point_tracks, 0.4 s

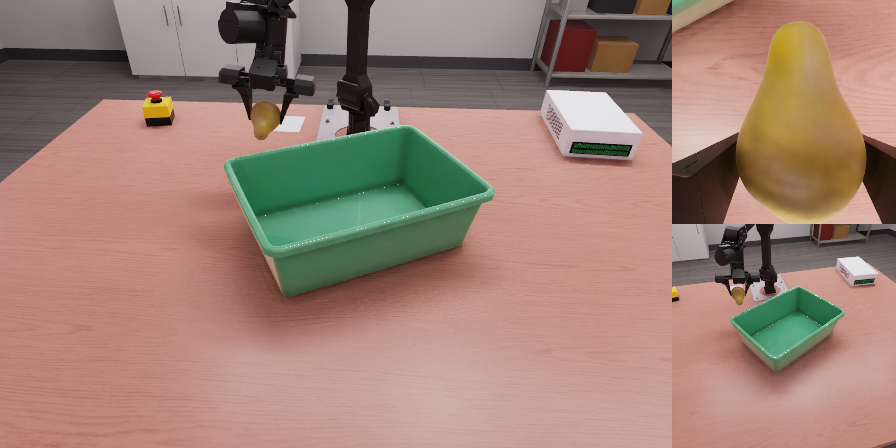R -143 -223 957, -13 87 48, -99 -14 -1, 57. Camera 545, 0 -80 -59
0: (270.3, 55.8, 0.899)
1: (285.1, 118.9, 0.958)
2: (248.4, 113.6, 0.957)

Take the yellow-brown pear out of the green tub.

0: (270.9, 83.7, 0.983)
1: (281.3, 140.2, 1.039)
2: (258.2, 132.0, 1.062)
